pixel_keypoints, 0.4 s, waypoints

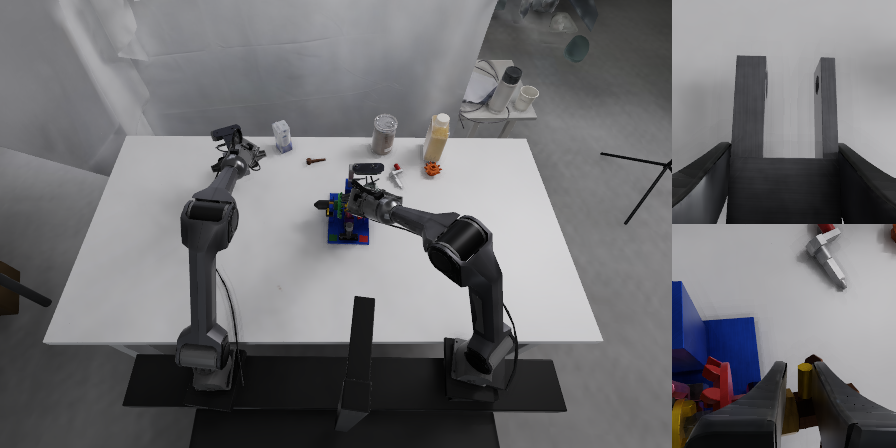R 114 -73 1027, 26 -9 96, 97 7 -25, 15. L -303 -181 1120, -33 1 95, 89 -34 31, 54. Camera 927, 2 -52 -85

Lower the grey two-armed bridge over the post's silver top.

R538440480539439481548440484 L412395450417395449406396463
